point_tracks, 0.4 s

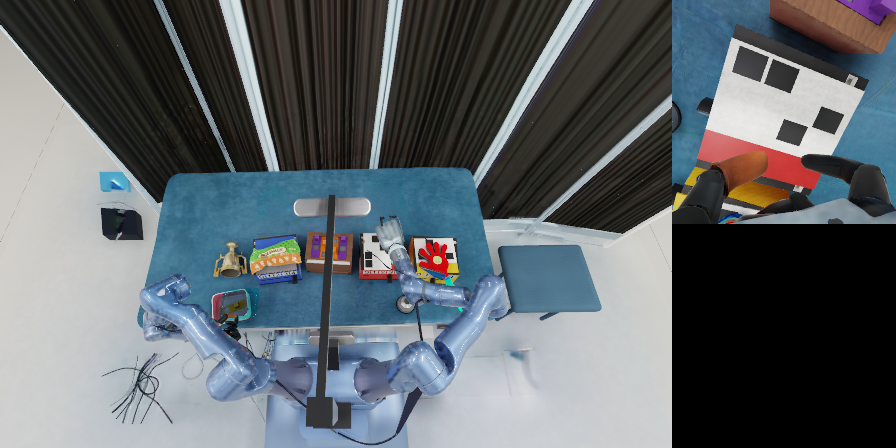R 173 70 1311, -1 39 92, -35 -86 36, 25, tips 3 102 110, -8 124 134, -13 79 74, -29 84 66, -47 88 59. L -348 319 1278, 45 -71 55, 20 68 71, 2, tips -5 107 99, 14 116 131, 23 76 91, 36 81 75, 55 88 71. Camera 1383, -2 -46 -89
0: (388.8, 231.1, 1.201)
1: (386.5, 249.0, 1.303)
2: (381.5, 238.0, 1.320)
3: (0.003, 0.102, 0.110)
4: (-0.008, 0.124, 0.134)
5: (-0.013, 0.079, 0.074)
6: (-0.029, 0.084, 0.066)
7: (-0.047, 0.088, 0.059)
10: (215.3, 345.0, 1.213)
11: (238.1, 316.2, 1.286)
12: (235.7, 313.2, 1.270)
13: (-0.005, 0.107, 0.099)
14: (0.014, 0.116, 0.131)
15: (0.023, 0.076, 0.091)
16: (0.036, 0.081, 0.075)
17: (0.055, 0.088, 0.071)

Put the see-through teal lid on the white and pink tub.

0: (388.8, 231.1, 1.201)
1: (386.9, 249.7, 1.302)
2: (381.2, 237.3, 1.321)
10: (205.5, 337.1, 1.209)
11: (226.6, 311.7, 1.304)
12: (225.0, 308.0, 1.292)
14: (0.014, 0.117, 0.131)
